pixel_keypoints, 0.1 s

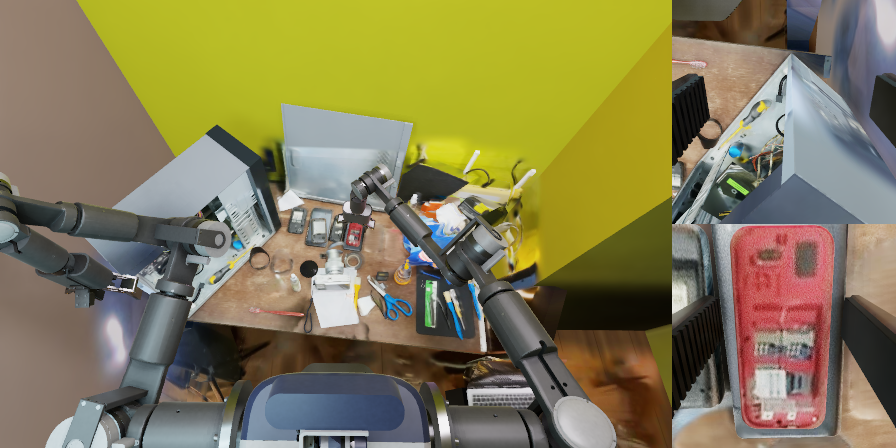R 69 14 1324, 2 31 95, 98 17 -8, 60. L -473 158 826, 3 46 89, -100 2 2, 75. Camera 1213, 0 -45 -89

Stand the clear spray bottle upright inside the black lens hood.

R520486485506500486532506487 L254580500266607500308606500
